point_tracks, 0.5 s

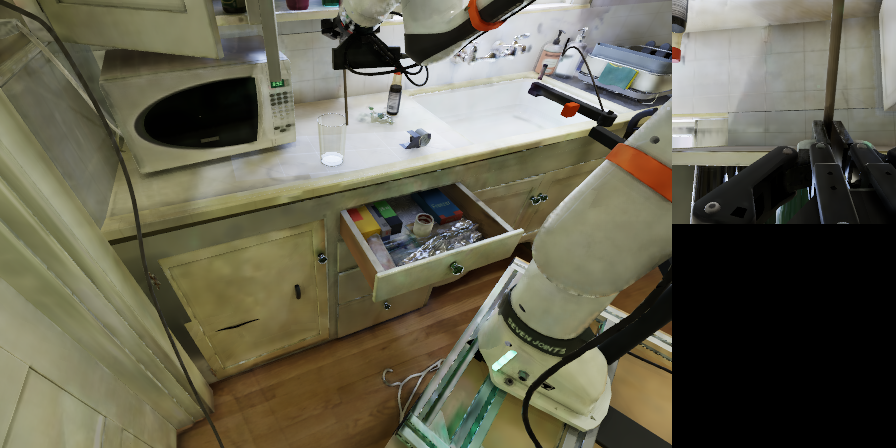R 19 -443 755, -16 -25 95, -98 10 -14, 6. Camera 518, 0 -73 -68
0: (355.2, 19.1, 0.640)
1: (349.4, 37.5, 0.756)
2: (338.7, 37.8, 0.753)

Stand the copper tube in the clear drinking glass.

0: (345.5, 11.7, 0.640)
1: (335.8, 25.6, 0.752)
2: (327.4, 26.0, 0.748)
